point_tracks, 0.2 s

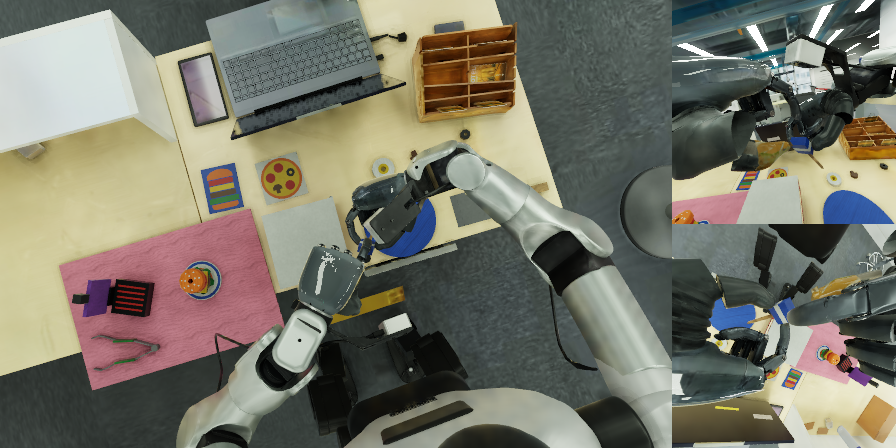R 58 33 980, -17 88 44, -96 -26 14, 24, tips 28 111 125, 18 142 135, 2 107 74, -20 110 78, -39 109 74. L 45 54 943, 24 -39 89, -17 89 43, 38, tips 55 -108 117, 60 -154 130, 28 -105 68, 7 -114 72, -12 -119 68. Camera 1263, 0 -6 -100
0: (382.9, 180.4, 0.928)
1: (380.7, 246.0, 0.977)
2: (356.5, 239.5, 0.983)
3: (0.028, 0.111, 0.125)
4: (0.018, 0.142, 0.135)
5: (0.002, 0.107, 0.074)
6: (-0.020, 0.110, 0.078)
7: (-0.039, 0.109, 0.074)
10: (347.0, 290.6, 0.836)
11: (359.3, 270.1, 0.956)
12: (365.7, 240.5, 0.930)
13: (0.055, -0.108, 0.117)
14: (0.060, -0.154, 0.130)
15: (0.028, -0.105, 0.068)
16: (0.007, -0.114, 0.072)
17: (-0.012, -0.119, 0.068)

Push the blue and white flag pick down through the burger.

0: (383.0, 180.3, 0.927)
1: (374.1, 244.1, 0.978)
2: (363.2, 241.1, 0.981)
3: (0.028, 0.110, 0.125)
4: (0.018, 0.141, 0.135)
10: (348.4, 288.2, 0.846)
11: (360.4, 267.0, 0.965)
12: (366.3, 238.9, 0.940)
